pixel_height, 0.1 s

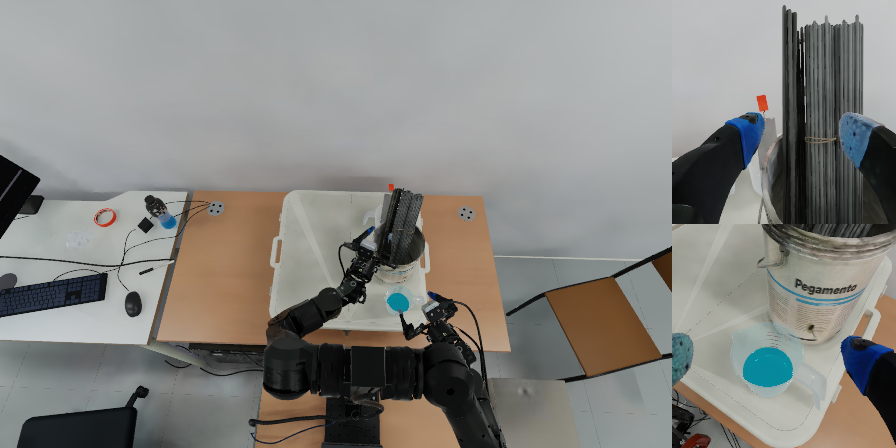R 218 1047 294, -42 40 81, 87 -7 48, 93. L 124 967 485, 46 -8 88, 88 -4 -47, 49. Camera 1240, -1 88 47, 100 1 0

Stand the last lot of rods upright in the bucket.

L380236274500500500502
